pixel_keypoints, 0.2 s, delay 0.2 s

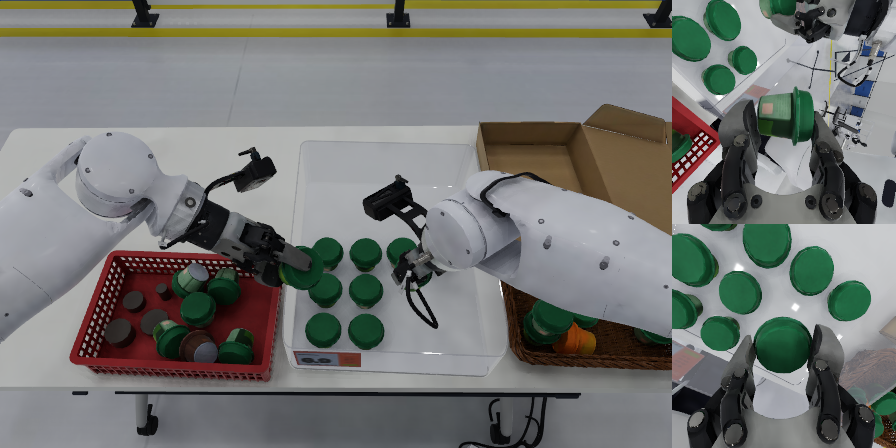R 121 71 752, -17 31 93, 84 -45 31, 59. L -55 56 637, 81 43 39, 52 -25 -82, 54. Camera 773, -2 -57 -82

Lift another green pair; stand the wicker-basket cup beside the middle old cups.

R601545520556589520589558515 L396490497488545482469559476
